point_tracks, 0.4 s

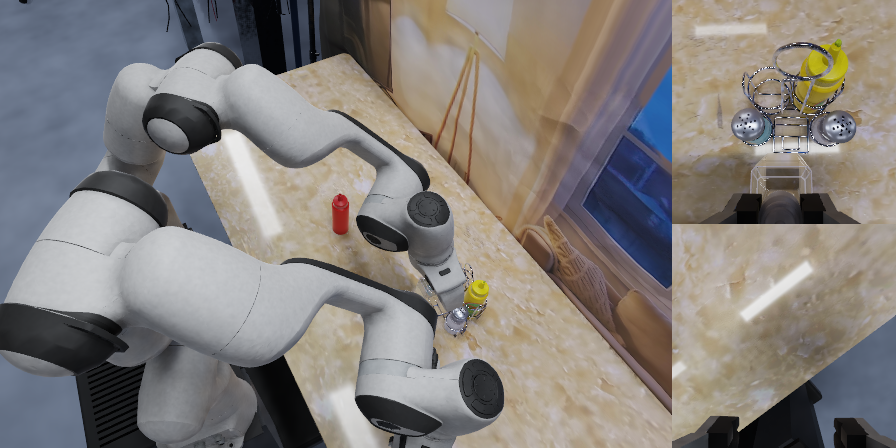R 107 340 795, -25 50 83, -24 80 -55, 52. L 211 115 1017, 20 50 84, 35 77 -54, 20. Camera 1082, -1 -57 -82
0: (427.5, 410.6, 0.696)
1: (402.1, 401.3, 0.815)
2: (395.1, 444.4, 0.775)
10: (430.7, 252.1, 0.916)
11: (436.6, 284.4, 1.006)
12: (428.0, 269.1, 1.028)

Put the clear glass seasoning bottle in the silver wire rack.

0: (427.5, 410.6, 0.696)
1: (402.1, 401.1, 0.815)
2: (395.1, 444.5, 0.775)
10: (437.9, 254.6, 0.913)
11: (442.0, 284.8, 1.006)
12: (435.5, 273.3, 1.022)
